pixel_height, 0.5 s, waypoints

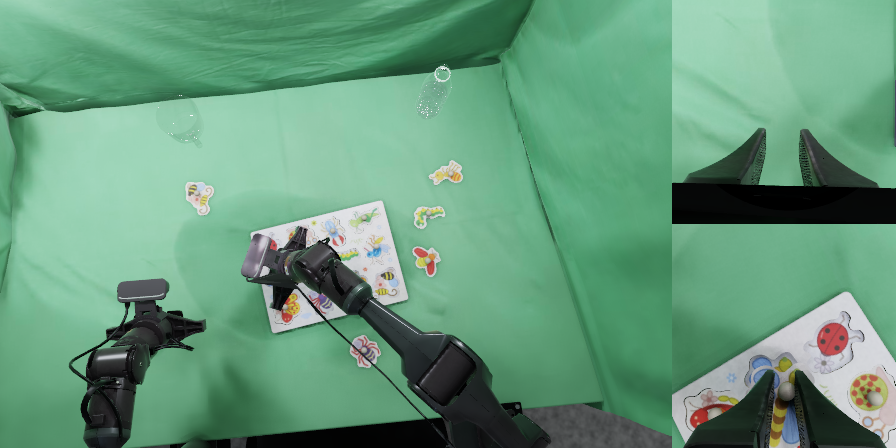R -119 981 99, -40 92 8, 29 4 96, 11. L -310 914 -2, -3 97 24, 100 1 8, 28. Camera 1037, 0 98 19, 100 0 0

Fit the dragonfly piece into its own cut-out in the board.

R276273040499498500489 L170319124500501500501
